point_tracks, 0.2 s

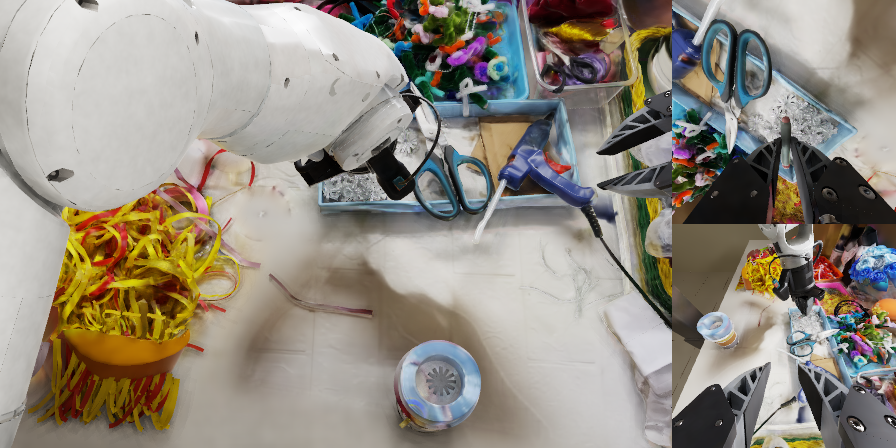R 268 -54 668, -67 25 70, 5 -92 38, 32. L 36 -86 837, 11 10 99, -80 60 3, 9. Camera 812, 0 -37 -93
0: (753.4, 123.0, 0.584)
1: (619.7, 192.2, 0.658)
2: (614.1, 143.1, 0.678)
10: (357.6, 128.5, 0.718)
11: (355.9, 159.5, 0.837)
12: (375.7, 144.7, 0.836)

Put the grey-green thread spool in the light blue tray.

0: (753.1, 123.1, 0.584)
1: (619.4, 192.3, 0.658)
2: (613.8, 143.2, 0.678)
10: (361.1, 124.9, 0.721)
11: (362.2, 154.1, 0.840)
12: (376.1, 144.7, 0.839)
